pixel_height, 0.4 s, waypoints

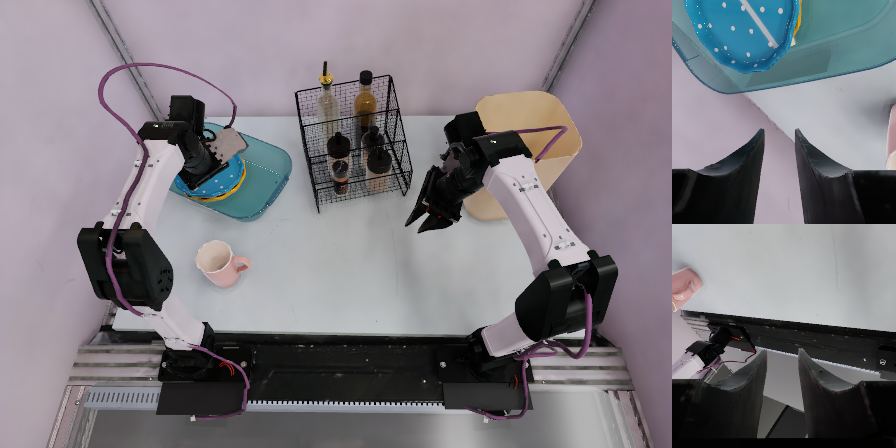R 137 724 436, -44 89 14, 83 46 -32, 26. L -357 747 580, -10 90 43, 59 40 -70, 25. Camera 943, -3 86 52, 100 4 0

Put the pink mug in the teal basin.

R416223220500500500499 L191218185496478456501
